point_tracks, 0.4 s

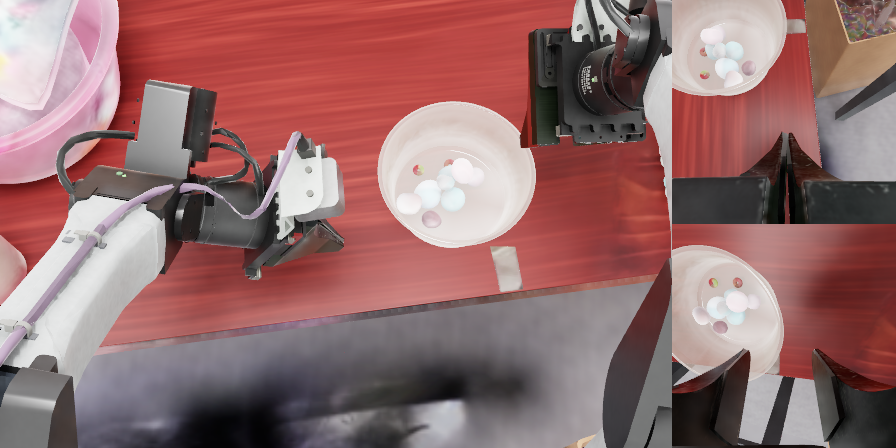R 210 -88 820, -23 -3 97, 97 -5 23, 51. L -3 16 806, 90 11 42, 6 93 -37, 0. Camera 860, -2 -36 -93
0: (623.5, 121.3, 0.703)
1: (519.7, 133.5, 0.811)
2: (587.1, 131.5, 0.828)
10: (211.1, 227.1, 0.755)
11: (333.7, 250.5, 0.802)
12: (332.4, 230.8, 0.809)

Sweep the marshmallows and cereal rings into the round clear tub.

done
